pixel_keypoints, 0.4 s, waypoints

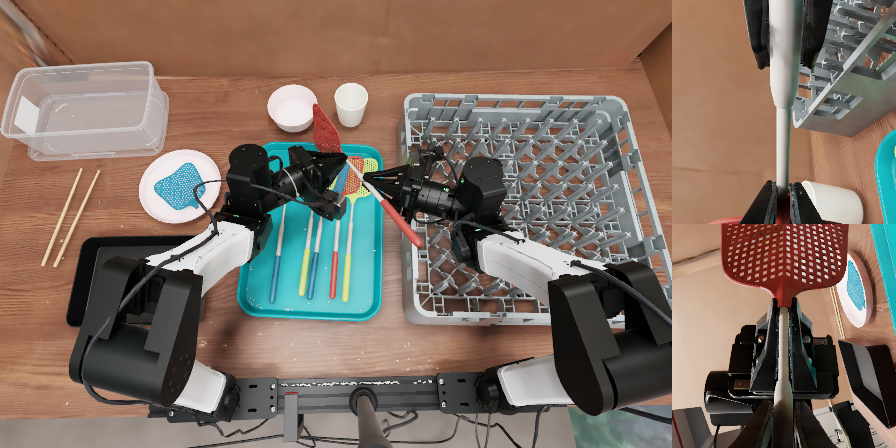R 59 -76 655, -94 -28 21, 0 59 81, 8. L 8 -118 684, 82 -45 35, -1 60 80, 8. Camera 793, -1 -33 -94

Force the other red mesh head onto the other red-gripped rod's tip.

R602461489535427494535439484 L447440494506408484505396493
